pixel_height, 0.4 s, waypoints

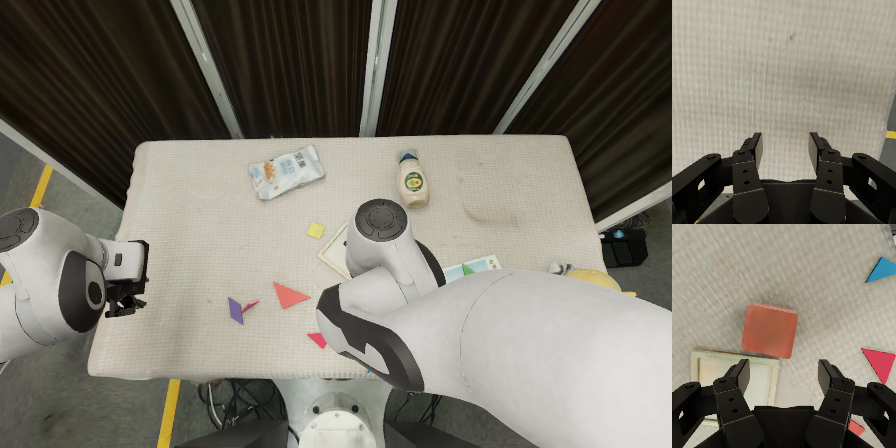R 51 776 204, -1 100 0, -52 0 -85, 61. L -415 756 183, 0 100 0, 10 0 -99, 42. Camera 866, -1 92 40, 100 1 0

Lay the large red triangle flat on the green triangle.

R291293056500487499499 L139291111500500500499
